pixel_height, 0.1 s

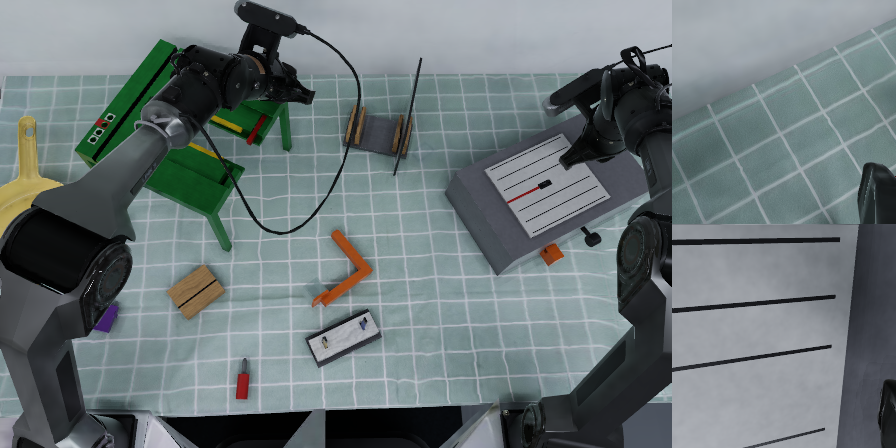R 437 732 420, 30 94 16, 83 -34 44, 0. L -58 678 509, 30 77 57, 90 -2 -44, 15. Camera 847, 3 93 37, 100 -3 0

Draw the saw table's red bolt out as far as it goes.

R599152114 L288073170500499500489
